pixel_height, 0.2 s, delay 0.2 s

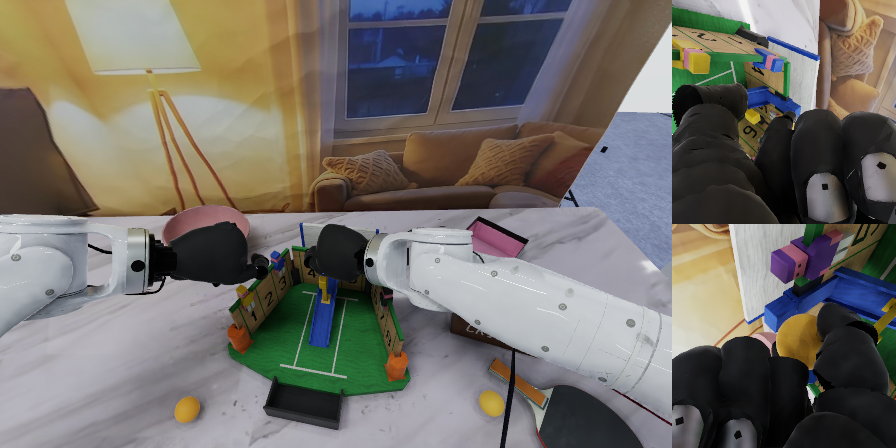R -12 456 388, -1 82 57, 81 35 -48, 36, tips -60 -107 192, -48 -154 203, -50 -116 104, -25 -109 113, -14 -106 107. L -161 397 318, 12 90 42, 89 -28 37, 29, tips -22 119 208, -9 145 208, -23 116 122, -2 109 119, 11 106 111. Camera 619, -1 69 72, 100 2 0

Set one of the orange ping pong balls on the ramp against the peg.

R332255154501499499464t500500500i500500500 L242264223500500500503t500500500i500500500
